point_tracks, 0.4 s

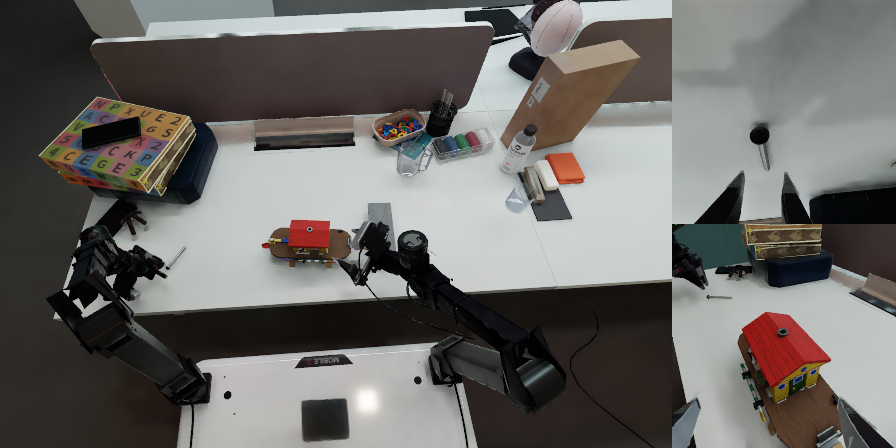R 29 54 901, -83 -26 49, 49 -76 43, 87. L -494 107 1019, 18 12 98, -88 -42 22, 23. Camera 981, -1 -50 -87
0: (391.7, 260.7, 0.842)
1: (336.9, 263.3, 0.878)
2: (357.7, 229.2, 0.924)
10: (126.9, 261.5, 0.902)
11: (152.9, 259.0, 1.024)
12: (164.7, 265.8, 1.015)

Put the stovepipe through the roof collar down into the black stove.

0: (391.8, 260.8, 0.842)
1: (336.9, 263.4, 0.878)
2: (357.8, 229.2, 0.924)
10: (127.8, 261.9, 0.902)
11: (154.6, 260.2, 1.024)
12: (166.0, 266.3, 1.014)
